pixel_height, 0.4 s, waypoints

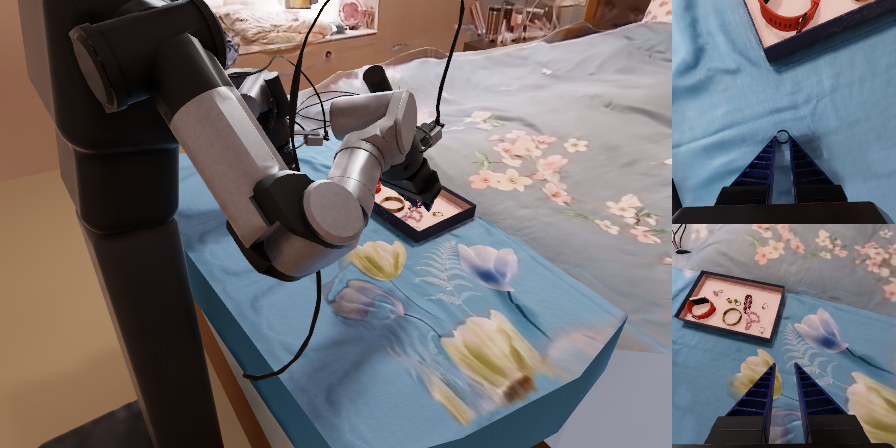R 165 544 862, 40 78 47, 76 0 -65, 29. L -99 683 1145, 33 94 9, 25 0 -97, 20. Camera 695, 0 56 83, 100 0 0

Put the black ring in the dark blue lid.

R422205151500500500499 L301185032500501498488
